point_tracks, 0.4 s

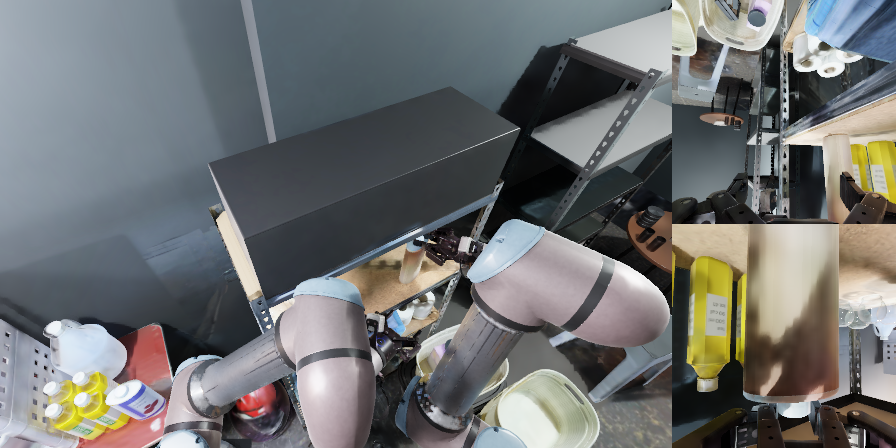R 249 44 1012, -91 -26 33, -41 68 -60, 31. L 199 279 962, 65 -32 69, -73 -50 46, 87. Camera 989, -2 -66 -75
0: (460.0, 250.1, 0.973)
1: (421.2, 232.6, 1.027)
2: (416.7, 244.7, 0.997)
10: (382.4, 345.7, 0.879)
11: (390.5, 310.1, 0.987)
12: (421.7, 333.9, 0.937)

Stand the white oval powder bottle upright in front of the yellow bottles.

0: (459.8, 249.9, 0.975)
1: (422.3, 229.1, 1.038)
2: (415.2, 248.1, 0.990)
